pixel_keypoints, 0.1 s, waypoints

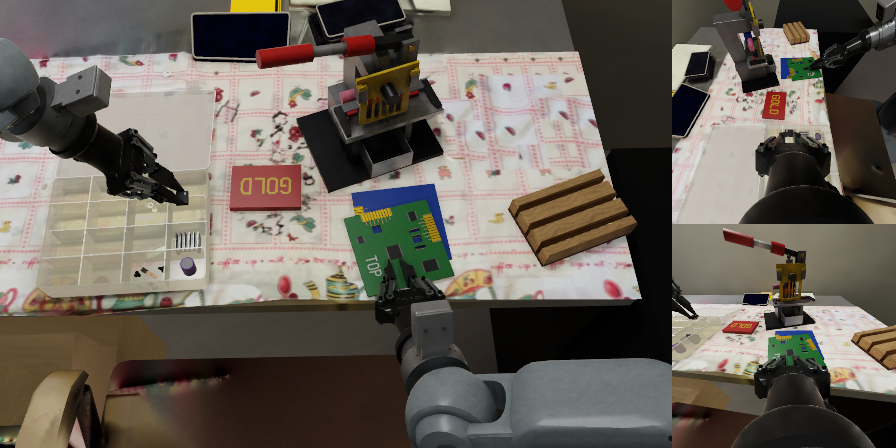R 85 57 945, -11 -49 86, 99 -9 7, 16. L -222 -41 926, 50 38 78, 8 88 -48, 19. Camera 876, 0 -47 -88

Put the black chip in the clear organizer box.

R579644507552570508573567507 L282410516346475519346457509
